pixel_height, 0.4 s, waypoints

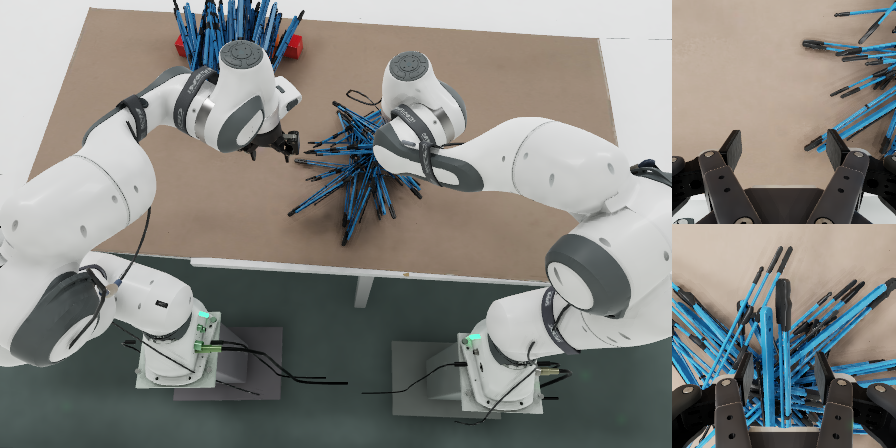R 154 981 603, 9 99 13, 1 13 -99, 52. L -147 925 542, 1 100 2, 100 0 -8, 74. Camera 1097, 0 93 38, 100 0 0

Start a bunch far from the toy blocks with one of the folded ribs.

R396146109501499498501 L271157172500500500499
